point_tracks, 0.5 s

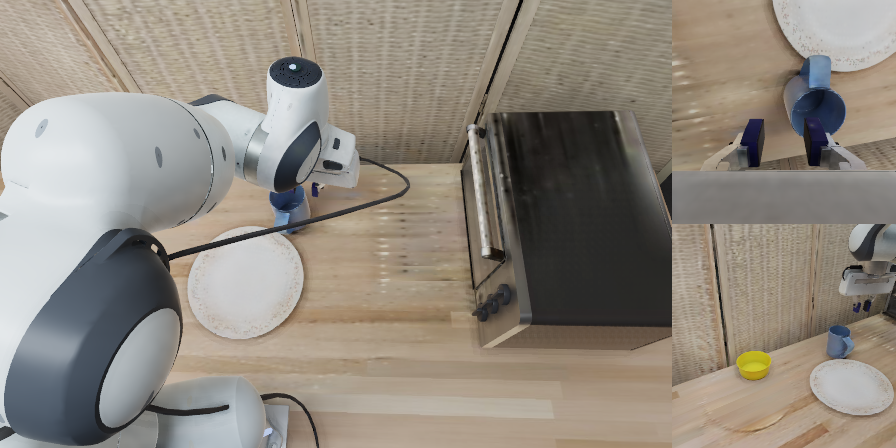R -61 -69 852, -3 44 90, -98 -17 5, 33. Camera 919, -6 -44 -89
0: (301.6, 150.8, 0.744)
1: (317.7, 190.1, 0.850)
2: (290.6, 185.5, 0.853)

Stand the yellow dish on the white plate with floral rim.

0: (263.0, 153.1, 0.776)
1: (282.1, 190.0, 0.884)
2: (256.2, 183.8, 0.887)
